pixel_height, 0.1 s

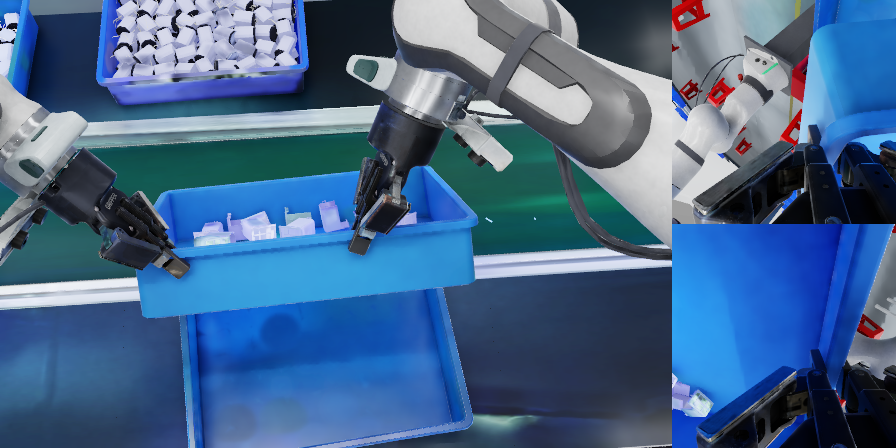R 26 707 322, -37 70 -62, 12 -63 -77, 12. L -184 712 295, 70 59 -41, -8 63 77, 12. Camera 1081, 0 90 44, 100 0 0

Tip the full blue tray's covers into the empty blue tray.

R372289378495500500488 L183320373493497502488
